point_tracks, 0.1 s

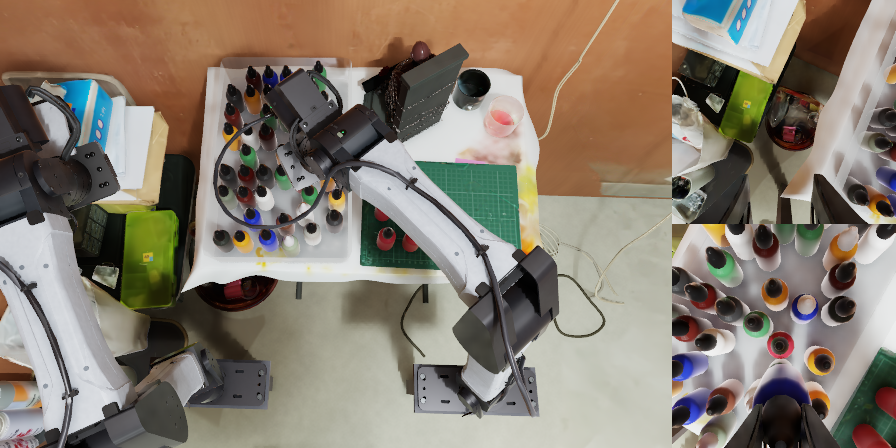R -44 -104 774, -23 -7 97, 87 -46 17, 19. L -338 -64 673, -19 -15 97, 92 -38 12, 31. Camera 897, 0 -31 -95
0: (323.1, 153.0, 0.657)
1: (296.9, 163.4, 0.771)
2: (318.6, 152.8, 0.777)
10: (56.6, 183.5, 0.556)
11: (106.7, 170.4, 0.676)
12: (70.3, 183.9, 0.670)

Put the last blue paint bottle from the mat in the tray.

0: (307.2, 156.4, 0.669)
1: (290.9, 166.0, 0.785)
2: (301.9, 160.2, 0.788)
10: (56.6, 183.4, 0.557)
11: (106.5, 170.5, 0.676)
12: (70.7, 183.9, 0.670)
